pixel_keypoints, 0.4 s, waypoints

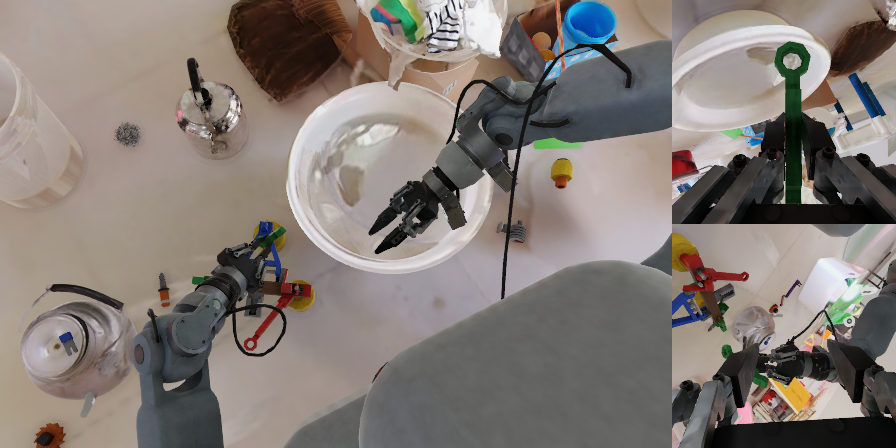R 69 27 816, -70 66 28, 11 49 -86, 59. L -130 31 907, 34 -48 81, -68 -72 -14, 12. Camera 1198, 0 -31 -95

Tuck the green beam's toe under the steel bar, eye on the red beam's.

R593453500536505503545544497 L437552499465490491473500489
